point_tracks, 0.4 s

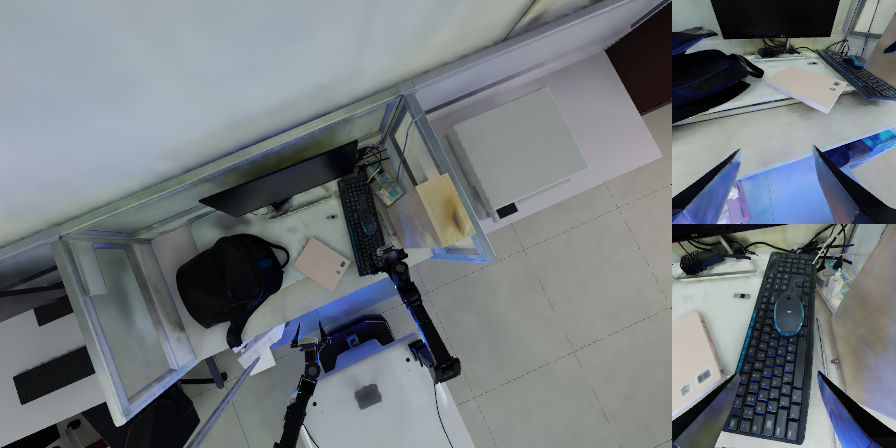R 187 117 1175, -35 -58 73, 91 -39 13, 88. L -113 432 1191, -11 -89 43, 99 -15 -5, 84. Camera 1339, 0 -9 -100
0: (394.6, 271.8, 1.088)
1: (368.8, 256.8, 1.168)
2: (391.5, 246.6, 1.182)
10: (311.6, 355.4, 1.139)
11: (321.4, 323.1, 1.189)
12: (297.7, 326.2, 1.194)

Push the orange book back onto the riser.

0: (390.4, 258.2, 1.090)
1: (365.5, 244.6, 1.175)
2: (388.4, 234.9, 1.188)
10: (319.1, 345.7, 1.143)
11: (330.3, 314.7, 1.197)
12: (306.6, 316.2, 1.200)
